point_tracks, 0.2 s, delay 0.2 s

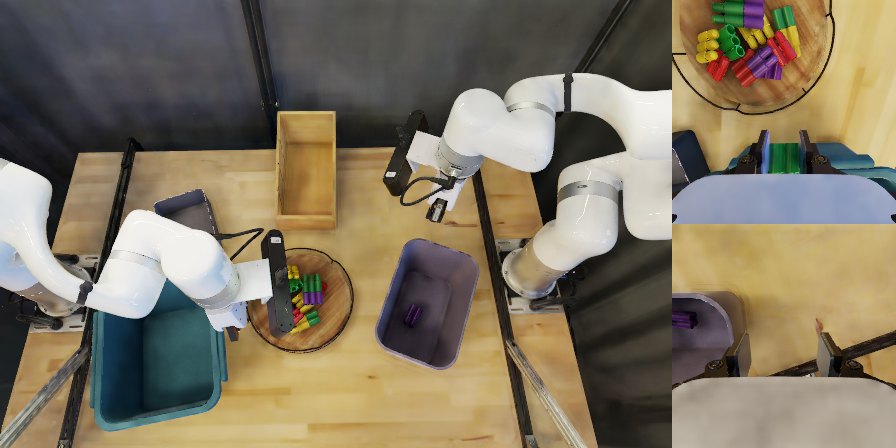R 213 -41 900, 1 43 90, 38 -84 39, 59. L -184 169 827, 1 43 90, 16 89 -43, 28. Camera 991, -1 -43 -90
0: (451.8, 173.4, 0.791)
1: (433.0, 220.3, 0.884)
2: (443.7, 189.0, 0.915)
10: (223.8, 295.1, 0.719)
11: (240.3, 325.2, 0.817)
12: (238.6, 300.8, 0.837)

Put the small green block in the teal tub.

0: (451.9, 173.5, 0.791)
1: (433.0, 220.4, 0.884)
2: (443.8, 188.9, 0.915)
10: (143.1, 311.3, 0.713)
11: (169.7, 332.7, 0.817)
12: (169.5, 322.3, 0.826)
